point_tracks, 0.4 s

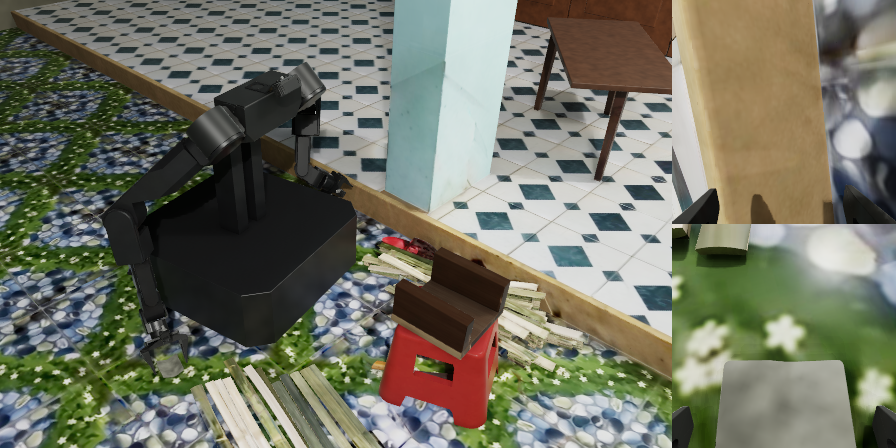R -499 424 1853, 34 94 -9, -87 27 -41, 93. L 40 -126 2467, 72 33 61, -51 84 15, 64. Base. Camera 1412, 0 -83 -56
0: (157.9, 326.9, 1.864)
1: (188.5, 358.0, 1.876)
2: (151.7, 371.8, 1.829)
10: (324.2, 181.4, 2.393)
11: (340.7, 201.4, 2.473)
12: (351.5, 183.5, 2.460)
base: (0.000, 0.000, 0.000)

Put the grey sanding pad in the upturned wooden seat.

0: (157.9, 326.9, 1.864)
1: (186.2, 358.9, 1.873)
2: (154.0, 371.0, 1.832)
10: (324.2, 181.4, 2.393)
11: (340.6, 201.5, 2.473)
12: (351.6, 183.4, 2.460)
